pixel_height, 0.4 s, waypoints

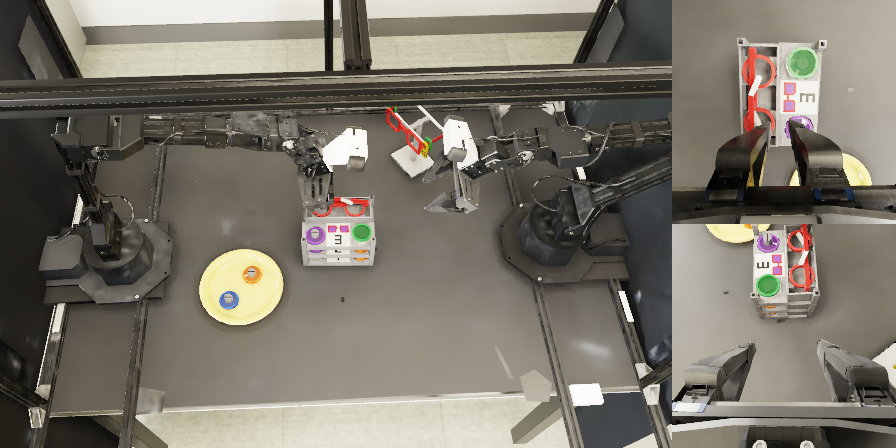R 185 970 662, -70 71 2, 3 0 100, 63. L -11 990 661, 33 94 1, 3 0 -100, 16. Camera 1175, 0 86 52, 100 0 0

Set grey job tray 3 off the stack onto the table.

R428191212500500501500 L336199176500501507499
